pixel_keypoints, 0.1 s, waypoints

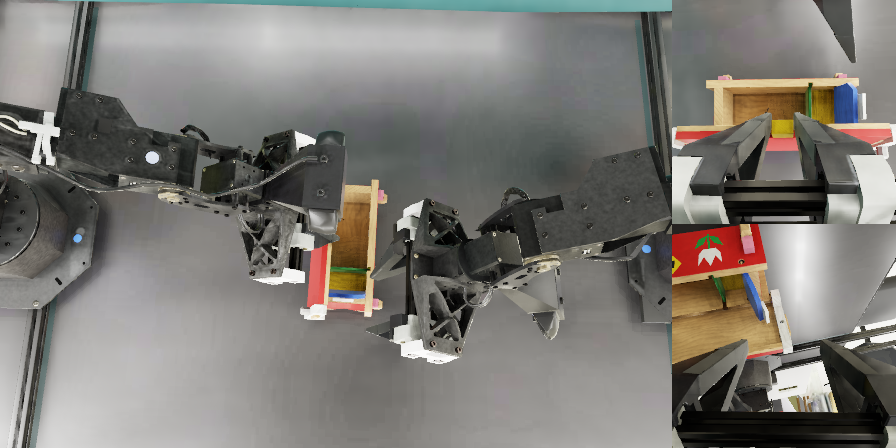R 51 82 629, -51 35 79, -7 89 -44, 55. L -6 2 660, 62 23 75, -7 97 -25, 16. Camera 812, -1 -25 -97

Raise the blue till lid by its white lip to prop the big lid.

R649567489572564495570671492 L417460500493523501496483499
